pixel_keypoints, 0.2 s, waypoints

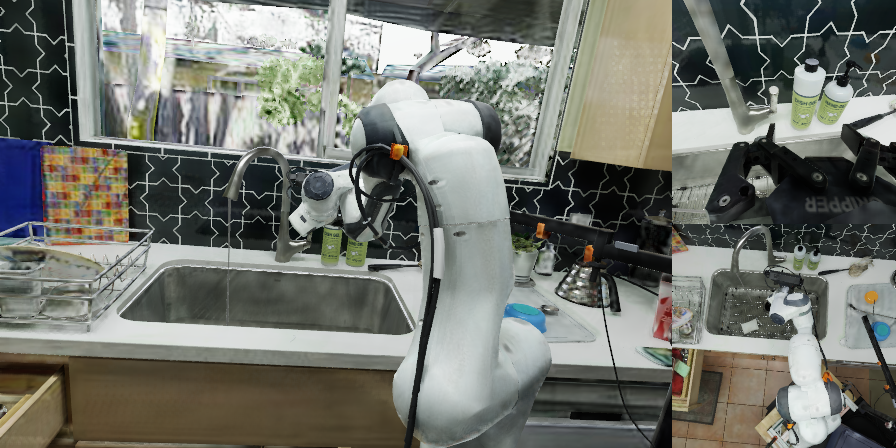R -32 4 1231, 1 26 97, 99 10 -4, 88. Camera 473, 10 -97 -24

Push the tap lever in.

done
